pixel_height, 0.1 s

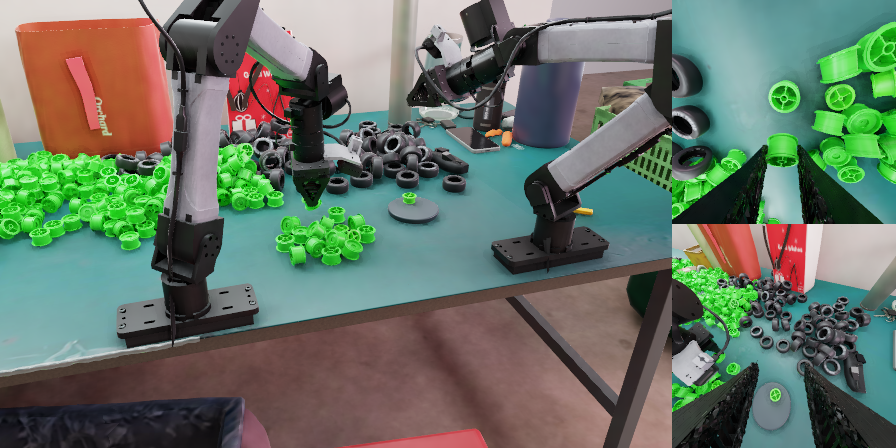R 162 327 1101, -63 53 56, 70 8 71, 49. L -48 491 1006, 3 99 11, 12 10 -99, 32. Camera 547, 0 48 88, 100 0 0

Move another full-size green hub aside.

R420098220500500500501 L309208031489519504494
